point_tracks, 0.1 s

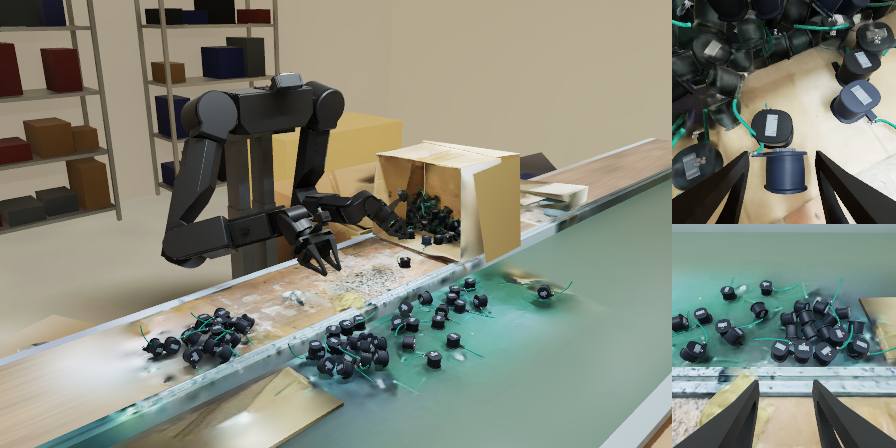R -13 108 1377, 56 72 -41, -74 22 -63, 41. L 214 28 1853, 70 58 42, 28 33 -90, 51. Camera 700, 0 -94 -34
0: (303.6, 232.7, 1.426)
1: (340.2, 265.4, 1.397)
2: (321.0, 272.4, 1.358)
10: (377.6, 211.0, 1.802)
11: (406.8, 236.6, 1.821)
12: (398.4, 229.1, 1.885)

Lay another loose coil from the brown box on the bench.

0: (303.6, 232.7, 1.426)
1: (340.3, 265.4, 1.397)
2: (320.9, 272.5, 1.358)
10: (378.0, 211.6, 1.801)
11: (407.2, 237.3, 1.819)
12: (398.6, 229.5, 1.885)
